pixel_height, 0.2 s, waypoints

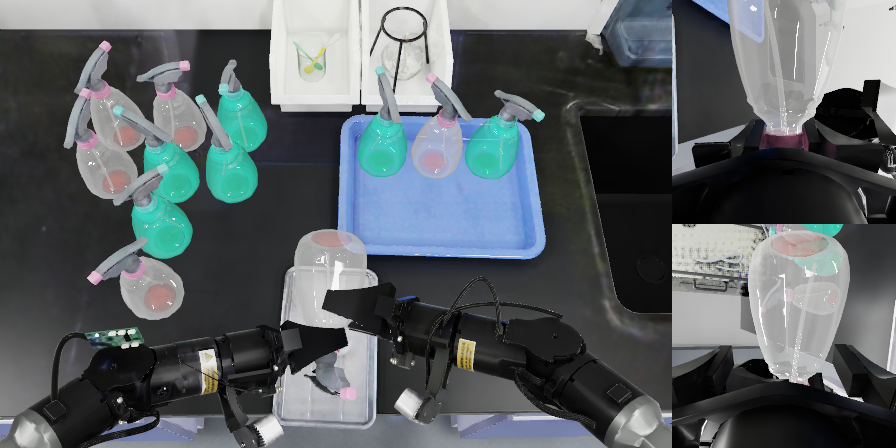R 18 613 185, -90 31 31, 33 94 3, 86. L -3 633 155, 91 34 26, 35 -94 -2, 31. Camera 860, 1 90 44, 100 -1 0

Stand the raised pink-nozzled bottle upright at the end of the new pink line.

R428258228446537519501 L329343228500499500469
